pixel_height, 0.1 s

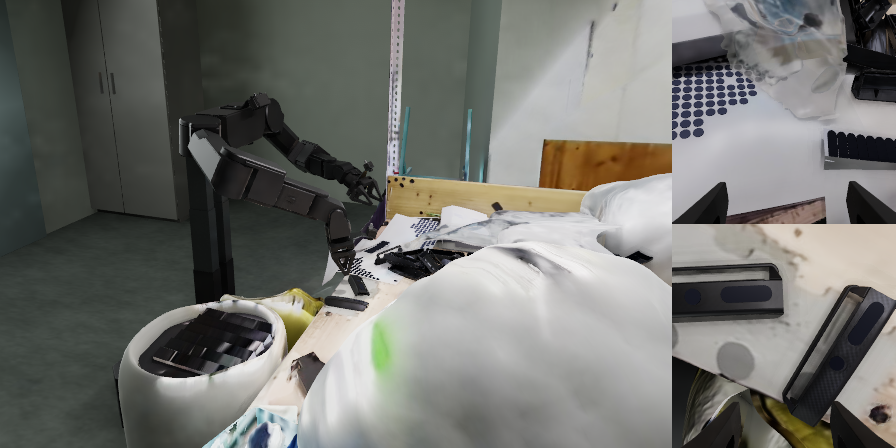R 25 699 1554, 16 99 2, 14 0 -99, 45. L 139 661 2055, 66 50 -55, -64 0 -77, 59. Camera 795, 0 34 94, 100 0 0

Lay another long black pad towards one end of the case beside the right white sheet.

R339261115502496491499 L375201134500500500501
